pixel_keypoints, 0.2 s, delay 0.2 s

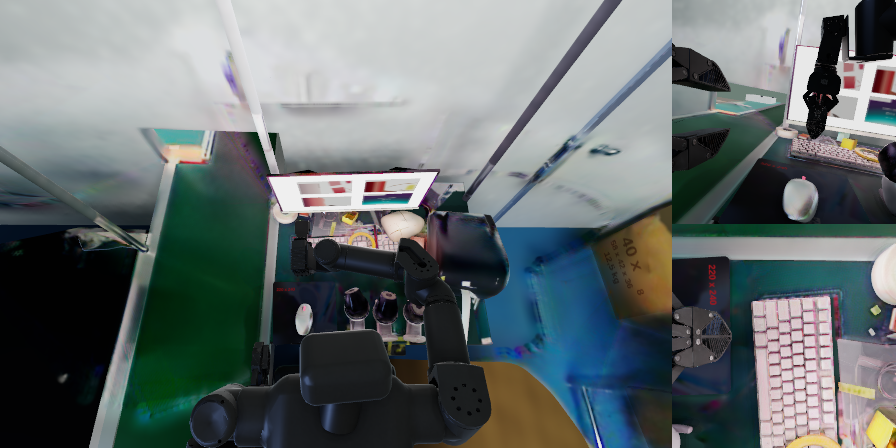R -95 166 1232, -1 31 95, 100 -2 1, 0. L -226 376 1068, -4 -87 49, 15 48 86, 44. Camera 1287, 1 -41 -91

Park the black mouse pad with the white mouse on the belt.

R471559501470570501476570501 L436765520439701508436700514
